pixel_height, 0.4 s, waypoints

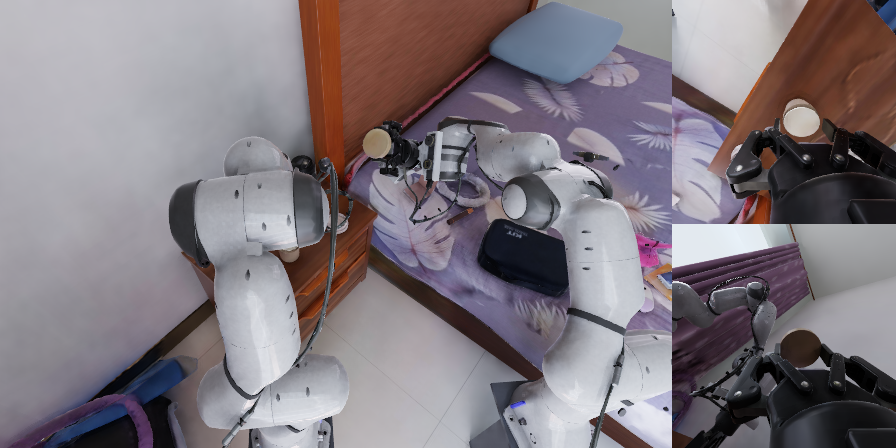R 105 658 769, -59 -65 -49, 6 -64 77, 73. L -143 995 710, 1 100 0, -99 1 10, 78. Camera 1053, 0 79 62, 100 0 0

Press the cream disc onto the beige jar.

R378144395500500500460 L288239077500499501497
